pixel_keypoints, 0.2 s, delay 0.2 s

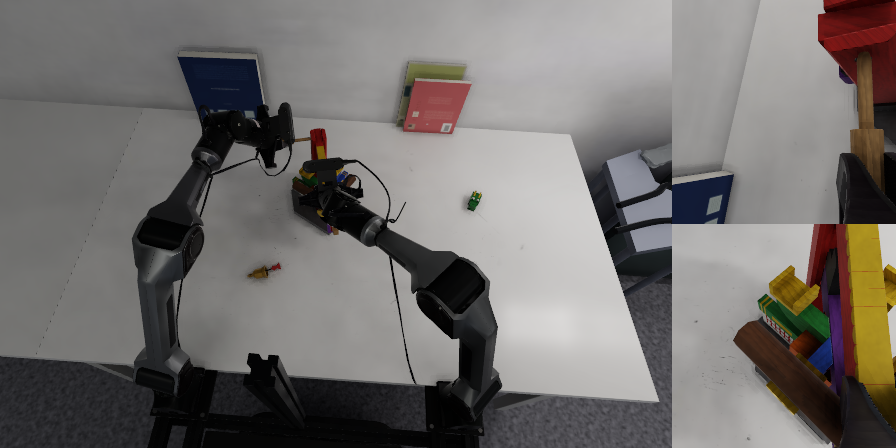R -21 -79 956, -13 -24 96, 99 -14 10, 18. L -131 -205 984, 40 -5 92, 14 99 0, 15. Camera 948, 2 -51 -86

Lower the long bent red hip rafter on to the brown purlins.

R498464500488451501495450499 L420369510448385509447374509
